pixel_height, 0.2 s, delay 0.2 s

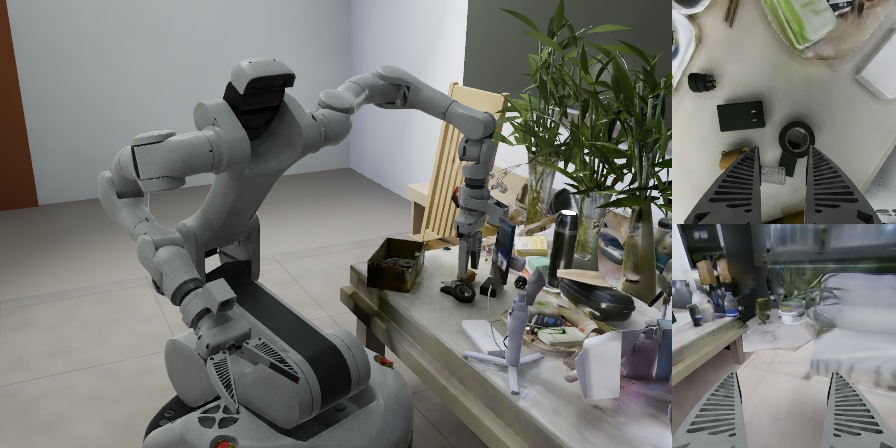R -121 672 997, 62 38 -69, -75 0 -67, 119. L 369 760 1720, -1 100 0, -59 -1 -81, 63. Base. Camera 846, 0 34 94, 100 0 0

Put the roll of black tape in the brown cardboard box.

R266391174 L469269084500501500501 B500500500
